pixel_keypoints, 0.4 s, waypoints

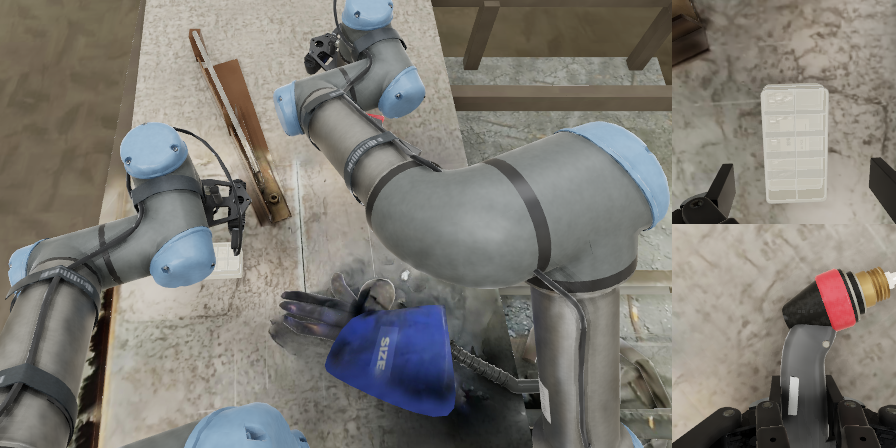R 25 -211 1100, -8 37 92, 56 -75 35, 29. L -224 41 929, 0 43 90, 5 90 -43, 87. Camera 944, 1 -43 -90

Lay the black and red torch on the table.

R523292518512350521518340512 L355490500369577501373496499
